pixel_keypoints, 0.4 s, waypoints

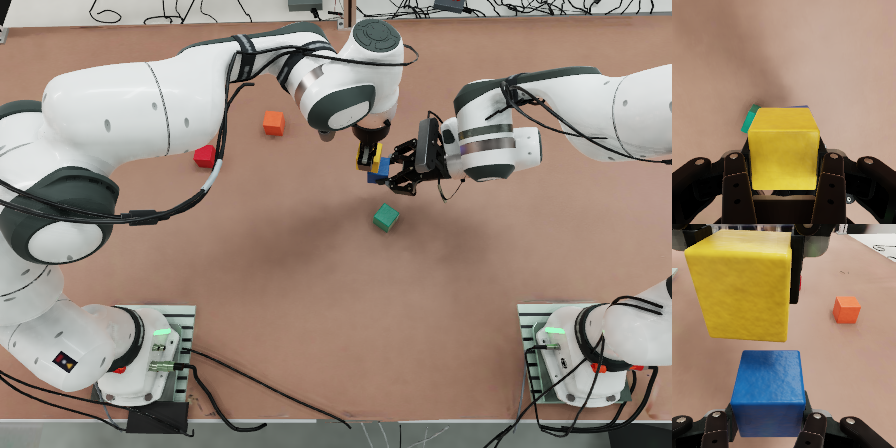R 112 -127 989, -80 7 59, 15 -94 32, 50. L 75 -151 901, 5 34 94, 22 -92 32, 49. Camera 1036, -3 -33 -94

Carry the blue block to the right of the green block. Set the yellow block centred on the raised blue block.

R584405498538422503539407490 L539348517537385508535401523
